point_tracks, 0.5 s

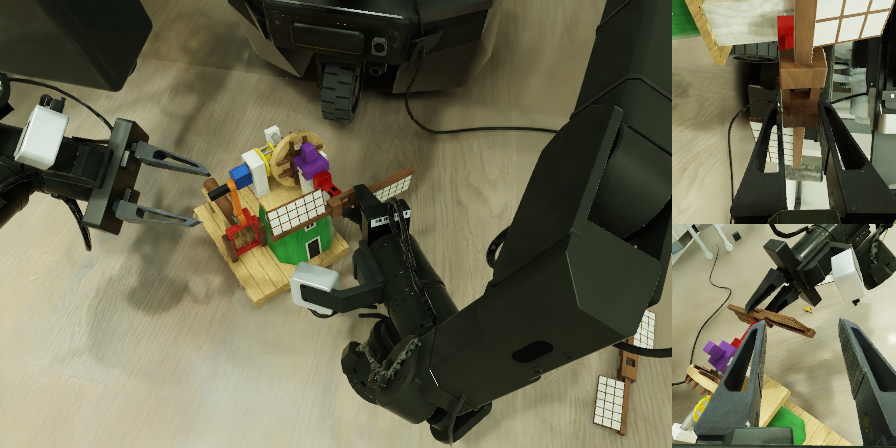R -139 -28 461, 98 22 -5, -22 96 -18, 44. L 29 -27 545, -31 -67 68, -4 -70 -71, 19. Camera 642, 0 -58 -82
0: (72.7, 168.6, 0.467)
1: (200.2, 163.6, 0.467)
2: (181.7, 227.0, 0.455)
10: (404.9, 278.7, 0.464)
11: (361.4, 187.1, 0.531)
12: (361.5, 212.6, 0.559)

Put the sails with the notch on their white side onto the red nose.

0: (72.8, 168.6, 0.467)
1: (200.5, 163.2, 0.467)
2: (181.7, 227.6, 0.455)
10: (401.3, 277.1, 0.464)
11: (358.4, 193.5, 0.540)
12: (358.4, 206.7, 0.554)
